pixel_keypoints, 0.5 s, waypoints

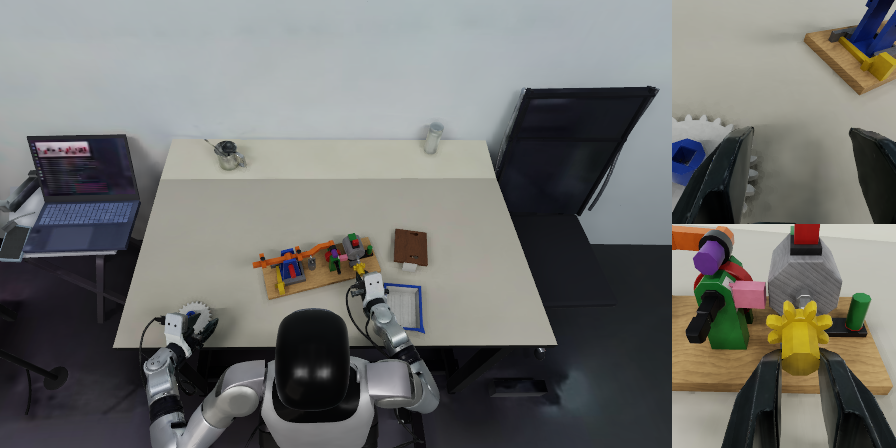R 73 142 1123, -28 -61 74, 96 -22 18, 17. L -337 246 1026, 38 -48 79, 92 17 -34, 51. Camera 1068, 2 -57 -82

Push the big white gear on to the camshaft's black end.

R541623502524577505531574502 L322703503365660515339647506
